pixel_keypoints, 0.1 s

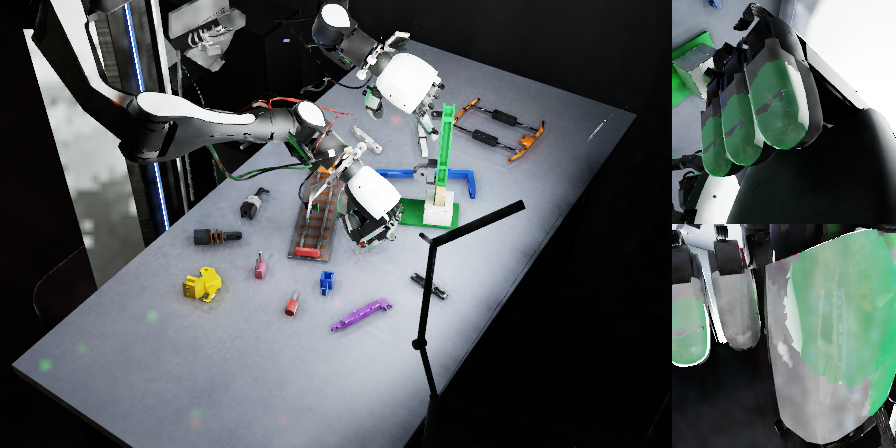R 50 25 1431, 14 51 85, -81 -43 39, 15, tips 34 92 71, 35 52 75, 22 75 8, 38 73 -4, 53 71 -16. L 137 -196 1498, 1 72 70, 83 38 -40, 95, tips 20 -133 80, 21 -12 85, 19 -74 16, 36 -73 4, 52 -73 -7. Camera 1044, 0 -71 -70

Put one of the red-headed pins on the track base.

R520471505531527506522519502t500500500i500500500 L575268500
